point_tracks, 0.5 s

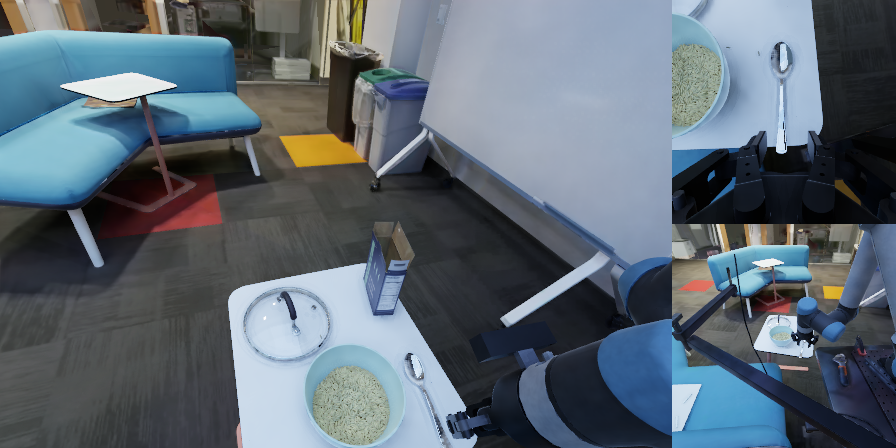R 188 269 447, -19 58 79, 96 -7 28, 43. Camera 543, 11 -80 -59
0: (530.1, 408.1, 0.352)
1: (453.0, 425.4, 0.438)
2: (491.6, 414.8, 0.456)

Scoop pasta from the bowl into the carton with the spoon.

0: (503.9, 395.3, 0.382)
1: (440.2, 413.0, 0.470)
2: (470.2, 405.1, 0.484)
